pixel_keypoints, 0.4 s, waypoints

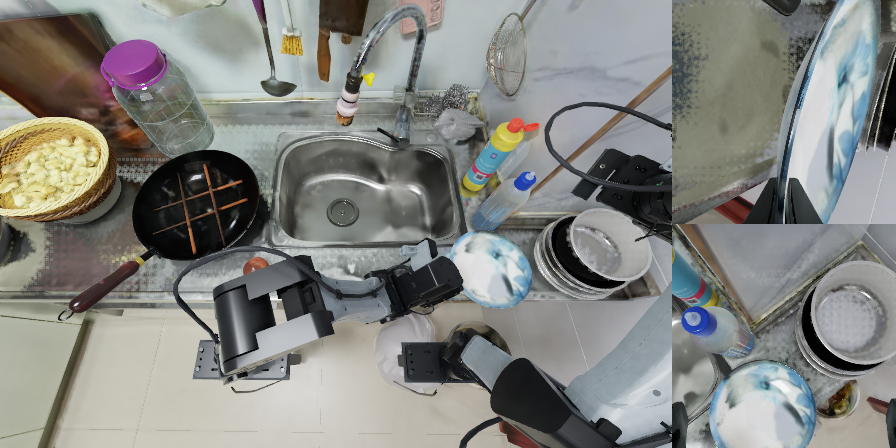R 412 -34 419, 36 -6 93, 79 55 -27, 98. L 272 126 654, 79 -2 61, 51 -53 -68, 6. Camera 709, -2 -42 -91

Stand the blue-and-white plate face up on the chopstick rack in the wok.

R845462500740433502829499499 L558591468597571476591577470
